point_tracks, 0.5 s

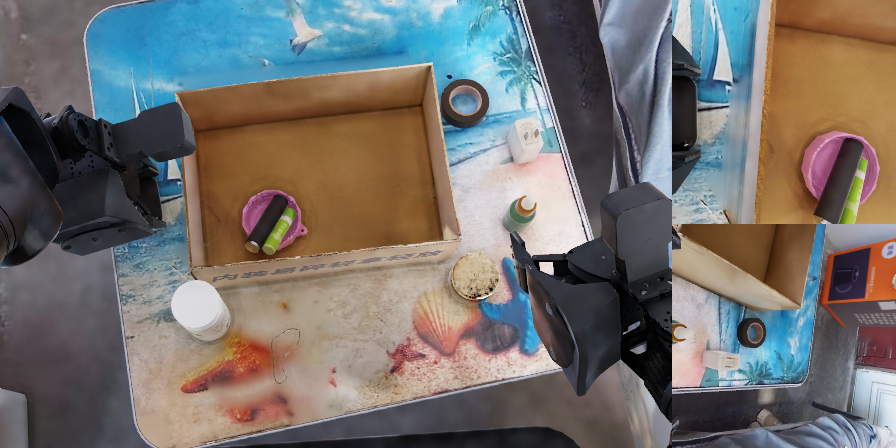R 225 -11 863, -26 -58 77, 94 -34 6, 105. L -220 -28 1007, 30 20 93, 20 94 -27, 56. Camera 985, 0 -27 -96
0: (620.4, 289.0, 0.771)
1: (502.1, 234.1, 0.860)
2: (616.3, 192.1, 0.867)
10: (91.5, 173.8, 0.896)
11: (154.0, 230.8, 0.997)
12: (144.8, 170.1, 1.018)

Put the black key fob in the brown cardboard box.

10: (88.9, 127.7, 0.778)
11: (158.5, 172.4, 0.887)
12: (148.0, 142.7, 0.896)
